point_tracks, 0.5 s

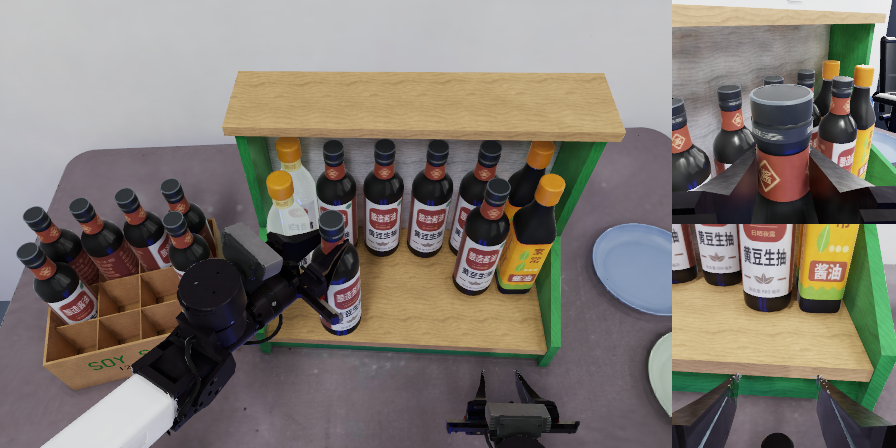R 242 228 779, 5 -62 79, 100 -1 -7, 47. L -4 22 672, 71 -56 43, 70 54 -46, 28. Camera 871, -5 -60 -80
0: (518.9, 457.0, 0.684)
1: (477.5, 378.3, 0.781)
2: (523.4, 378.7, 0.776)
10: (260.4, 299.2, 0.621)
11: (346.6, 251.6, 0.661)
12: (320.2, 230.6, 0.684)

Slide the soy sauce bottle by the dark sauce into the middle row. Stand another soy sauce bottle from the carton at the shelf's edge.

0: (518.8, 456.9, 0.684)
1: (477.5, 378.3, 0.781)
2: (523.3, 378.7, 0.776)
10: (344.7, 257.7, 0.674)
11: (437.6, 248.2, 0.683)
12: (429.6, 230.1, 0.700)
